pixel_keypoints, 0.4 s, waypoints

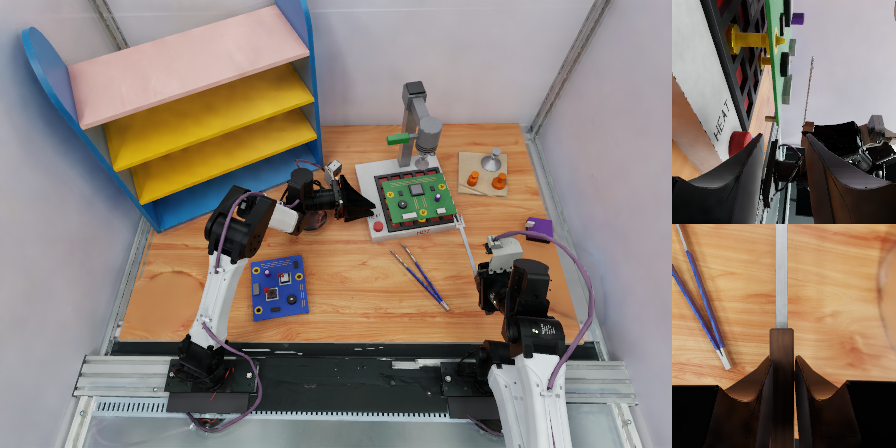R 326 136 904, -7 -33 94, 99 -14 2, 16. L 86 -44 1065, 99 -9 13, 6 -53 -85, 31. Camera 966, -4 -52 -85

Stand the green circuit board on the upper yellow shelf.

R669634501639594502648591502 L488482504535469508532482502
